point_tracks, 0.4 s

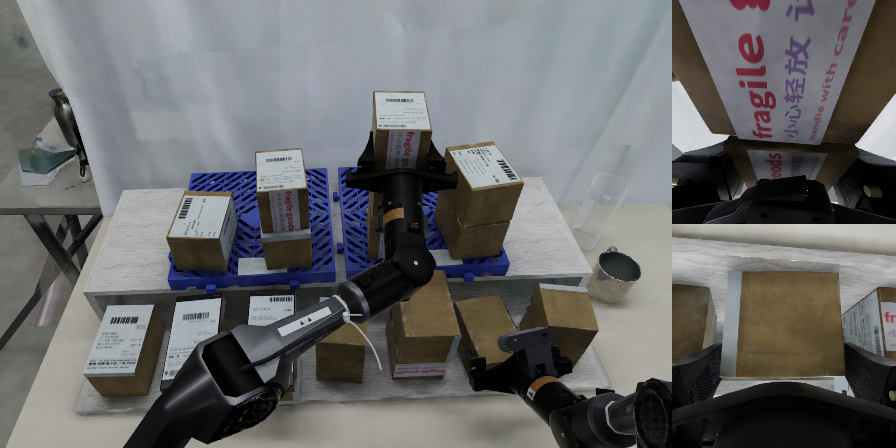R 281 222 831, -14 -16 98, -99 12 -12, 99. L 98 -126 752, 2 -87 49, -100 -2 2, 77. Camera 828, 0 -71 -71
0: (538.3, 387.6, 0.714)
1: (532.4, 348.2, 0.839)
2: (466.9, 358.7, 0.824)
10: (402.3, 208.9, 0.693)
11: (367.6, 142.4, 0.753)
12: (430.4, 143.3, 0.751)

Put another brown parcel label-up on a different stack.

0: (538.3, 387.6, 0.714)
1: (532.6, 348.2, 0.839)
2: (466.7, 358.7, 0.824)
10: (402.3, 210.4, 0.696)
11: (373.7, 144.2, 0.757)
12: (424.7, 145.5, 0.756)
